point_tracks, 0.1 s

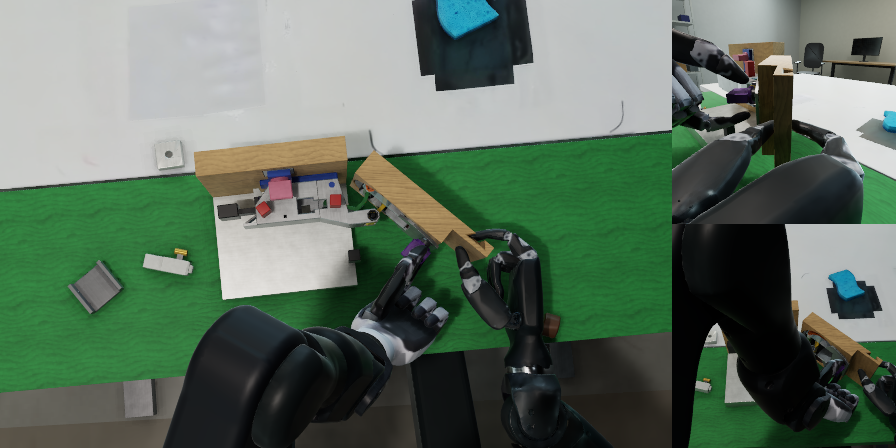R 155 22 1131, -79 -61 4, 61 -79 9, 13, tips 6 99 171, 8 133 184, -6 94 121, -25 98 124, -43 98 120. L 98 35 1110, 43 -88 18, 10 24 97, 32, tips 5 115 163, 5 170 168, 14 113 108, 34 116 106, 51 119 104. Camera 1218, 0 -13 -99
0: (547.7, 304.6, 1.126)
1: (458.3, 253.9, 1.129)
2: (475.1, 231.6, 1.132)
3: (0.006, 0.099, 0.171)
4: (0.008, 0.133, 0.184)
5: (-0.006, 0.094, 0.121)
6: (-0.025, 0.098, 0.124)
7: (-0.043, 0.098, 0.120)
10: (376.6, 347.2, 1.089)
11: (420.5, 258.5, 1.135)
12: (420.0, 249.1, 1.085)
13: (0.005, 0.115, 0.163)
14: (0.005, 0.170, 0.168)
15: (0.014, 0.113, 0.108)
16: (0.034, 0.116, 0.106)
17: (0.051, 0.119, 0.104)

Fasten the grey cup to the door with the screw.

0: (547.7, 304.5, 1.126)
1: (461.6, 249.3, 1.130)
2: (471.7, 236.0, 1.131)
3: (0.007, 0.099, 0.171)
10: (375.0, 346.5, 1.087)
11: (421.1, 260.2, 1.138)
12: (412.9, 245.0, 1.084)
